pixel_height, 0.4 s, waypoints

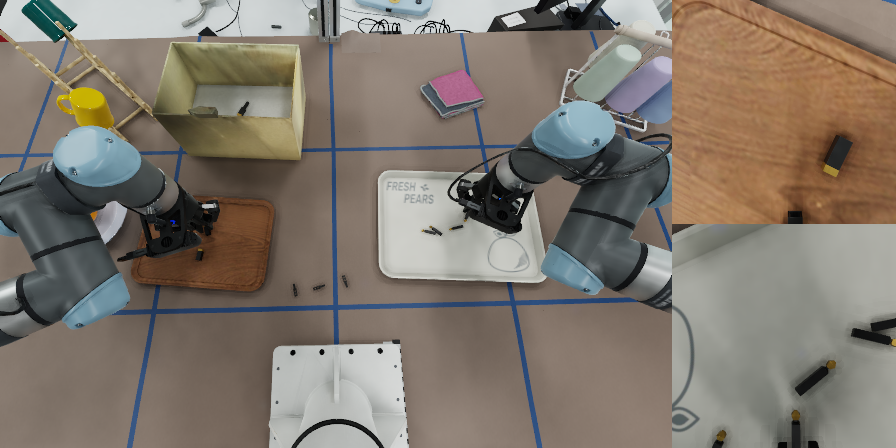R 322 625 233, 0 100 0, -90 0 43, 17. L -305 621 189, 0 100 0, -95 0 -32, 20. Camera 648, 0 95 30, 100 0 0

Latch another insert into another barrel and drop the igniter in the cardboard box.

R471210018500500500499 L205227021500500500499
